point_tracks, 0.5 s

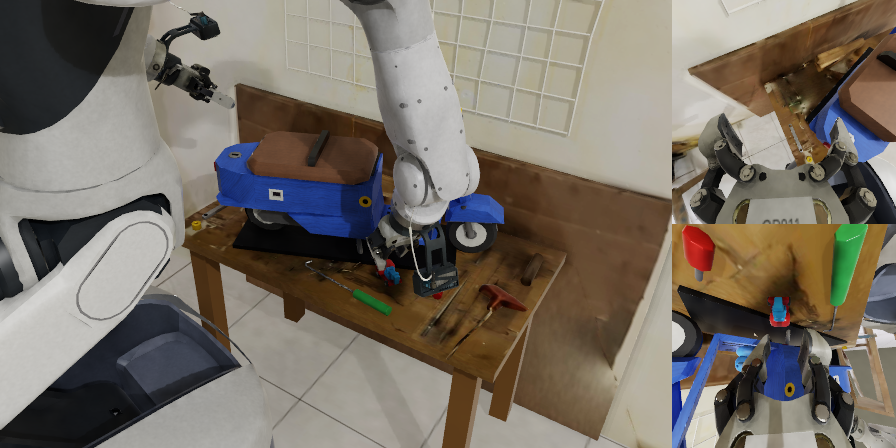R 88 52 1055, -20 50 84, -91 22 -34, 39. L -225 -255 1211, 69 25 68, 53 46 -71, 126. Camera 684, 0 -84 -55
0: (407.9, 218.6, 0.954)
1: (402.2, 250.1, 1.065)
2: (372.1, 258.2, 1.045)
10: (169.1, 69.8, 1.130)
11: (237.7, 107.3, 1.160)
12: (208.1, 84.1, 1.263)

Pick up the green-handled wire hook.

0: (416.4, 235.5, 0.912)
1: (400.6, 270.2, 1.020)
2: (373.7, 283.2, 0.987)
